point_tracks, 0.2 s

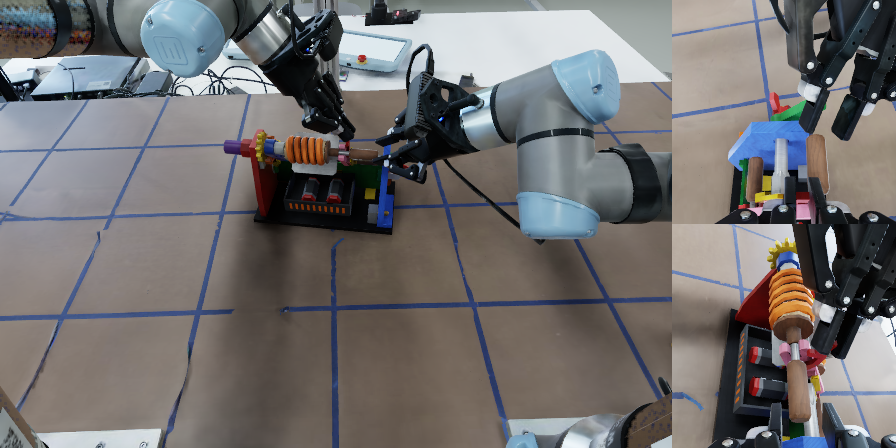R 78 -122 642, -61 7 79, 13 -97 19, 32. L 17 -157 651, 61 56 57, -16 78 -60, 12. Camera 612, -2 -65 -76
0: (442.4, 133.2, 0.548)
1: (381.1, 165.9, 0.638)
2: (384.5, 137.0, 0.647)
10: (299.4, 76.5, 0.584)
11: (344.9, 137.3, 0.642)
12: (347.5, 125.4, 0.661)

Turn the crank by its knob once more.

0: (478.3, 133.6, 0.545)
1: (403.8, 165.7, 0.618)
2: (408.1, 134.9, 0.634)
10: (299.5, 76.5, 0.583)
11: (345.4, 135.1, 0.645)
12: (347.0, 127.6, 0.657)
